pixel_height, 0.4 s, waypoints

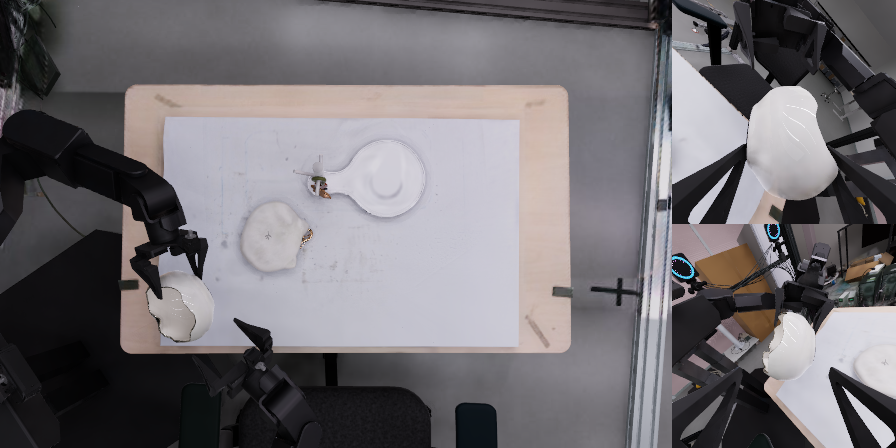R -213 1276 -149, -73 21 65, 67 43 61, 99. L -293 1306 -45, 21 33 -92, -71 -60 -37, 85. Camera 1515, 0 100 5, 100 0 0

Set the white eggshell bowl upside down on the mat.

R219346216501500524501 L177287210501507502460
